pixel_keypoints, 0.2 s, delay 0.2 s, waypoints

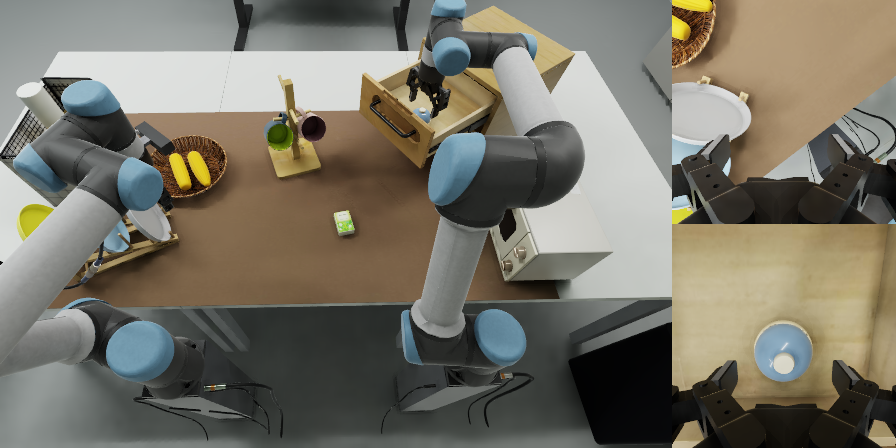R 260 -350 1097, -2 54 84, 59 69 -43, 83. L -424 -63 866, -2 52 85, 78 54 -32, 85. Camera 1022, 1 -52 -85

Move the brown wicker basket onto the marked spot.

R600253462577293468603325465 L299410500
